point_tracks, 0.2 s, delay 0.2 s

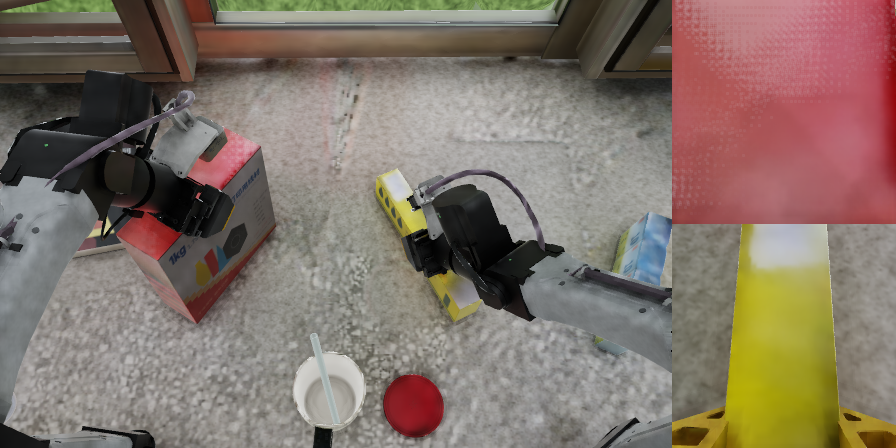R 139 17 824, -27 -19 94, 90 -39 18, 34. L -183 -35 697, 28 8 96, 85 45 -28, 68. Camera 800, 0 -44 -90
0: (463.3, 253.9, 0.711)
1: (409.6, 242.0, 0.819)
2: (439.7, 228.4, 0.829)
10: (139.9, 184.5, 0.582)
11: (223.8, 212.7, 0.685)
12: (172.4, 183.5, 0.710)

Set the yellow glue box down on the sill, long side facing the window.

0: (463.5, 241.9, 0.692)
1: (416.8, 221.6, 0.800)
2: (428.3, 216.6, 0.804)
10: (130.8, 165.7, 0.555)
11: (209.0, 180.6, 0.663)
12: (180.5, 163.8, 0.675)
